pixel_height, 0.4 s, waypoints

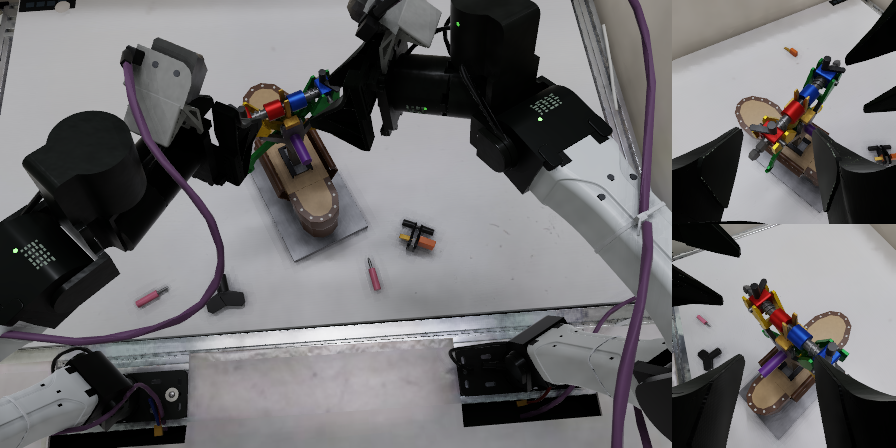R -16 494 328, -92 25 29, 32 8 94, 59. L -125 483 303, 42 21 88, 90 0 -43, 60. Camera 804, -1 94 33, 100 1 0

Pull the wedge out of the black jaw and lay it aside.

R395077308496531494501 L269118336492537527494
